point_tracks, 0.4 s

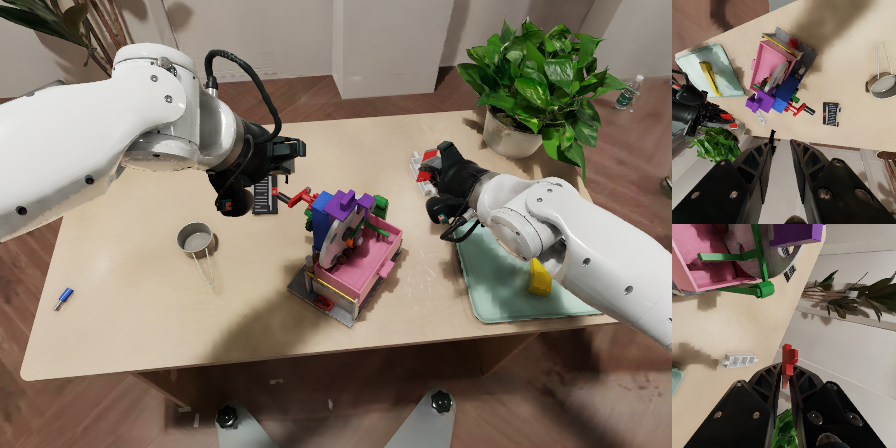R 167 -103 782, -39 -36 85, -42 -75 -51, 5. L -79 -81 633, 32 10 94, -95 6 32, 19. Camera 816, 0 -53 -85
0: (473.7, 185.6, 0.680)
1: (431.6, 172.2, 0.788)
2: (427.3, 160.9, 0.775)
10: (236.5, 146.4, 0.520)
11: (269.2, 169.5, 0.639)
12: (293.3, 166.7, 0.626)

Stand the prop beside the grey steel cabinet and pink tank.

0: (461.1, 190.1, 0.632)
1: (414.4, 168.2, 0.733)
2: (413.9, 157.3, 0.722)
10: (240.2, 114.5, 0.507)
11: (286.3, 151.5, 0.619)
12: (309.3, 140.7, 0.603)
